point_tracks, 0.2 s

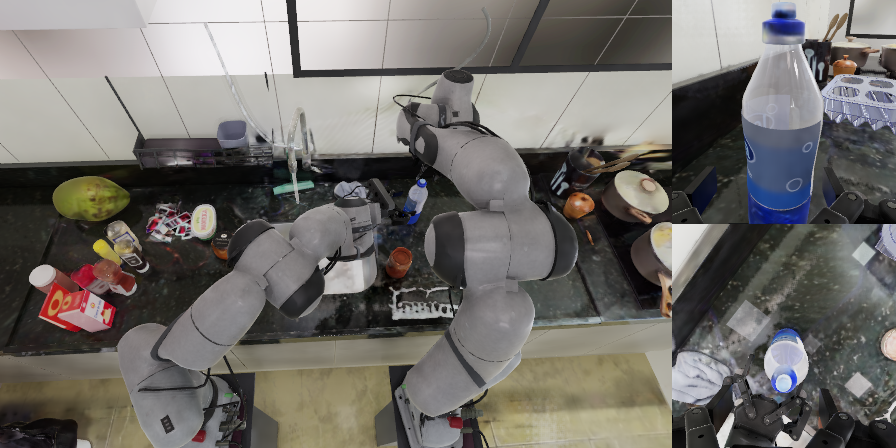R 274 -162 1159, -1 51 86, 66 65 -38, 75. L 251 -73 1294, 88 -17 45, 40 77 -49, 88. Camera 1158, 1 -53 -85
0: (434.1, 144.7, 1.056)
1: (413.5, 162.6, 1.177)
2: (436.6, 180.9, 1.142)
10: (380.1, 208.1, 1.240)
11: (416.8, 214.8, 1.267)
12: (401.1, 191.3, 1.320)

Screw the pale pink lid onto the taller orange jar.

0: (443.6, 151.0, 1.041)
1: (419.9, 170.1, 1.160)
2: (447.9, 187.3, 1.125)
10: (370.1, 209.8, 1.216)
11: (407.9, 216.5, 1.242)
12: (392.5, 192.5, 1.295)
